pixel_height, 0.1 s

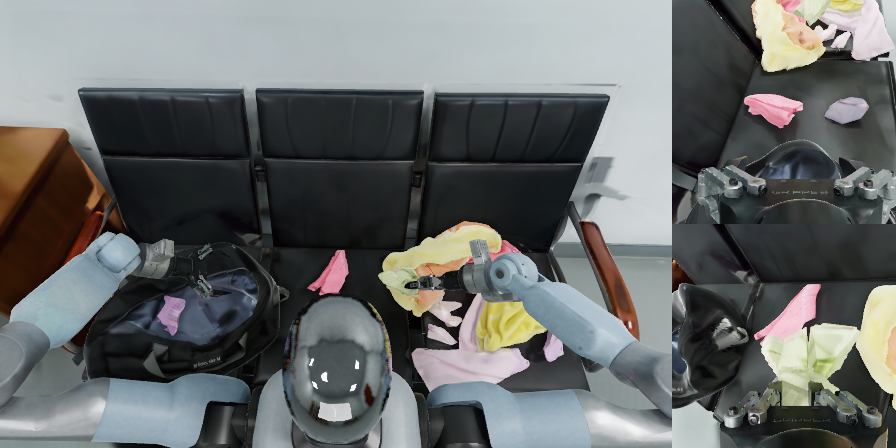R 193 988 481, -66 71 24, 75 59 30, 26. L -290 936 490, 63 74 23, 15 18 -97, 100. Camera 1231, -1 82 57, 100 1 0

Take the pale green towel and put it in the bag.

R396281270497490513474 L244269322508518494501
